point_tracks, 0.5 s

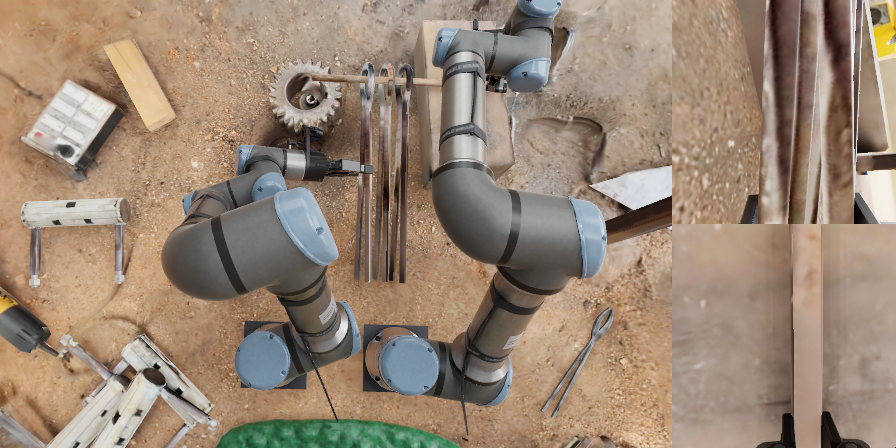R 387 -355 1185, 0 22 98, 5 -97 22, 18. L 73 -136 1200, 93 4 36, 36 -1 -93, 55. Camera 1245, 0 -21 -98
0: (505.9, 56.9, 1.068)
1: (489.4, 90.7, 1.181)
2: (489.1, 76.8, 1.189)
10: (320.2, 167.1, 1.157)
11: (370.8, 169.3, 1.165)
12: (358.6, 172.5, 1.235)

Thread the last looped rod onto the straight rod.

0: (506.0, 56.9, 1.068)
1: (489.3, 87.3, 1.183)
2: (489.2, 80.1, 1.187)
10: (322.1, 166.8, 1.153)
11: (368.4, 169.8, 1.187)
12: (361.9, 170.9, 1.219)
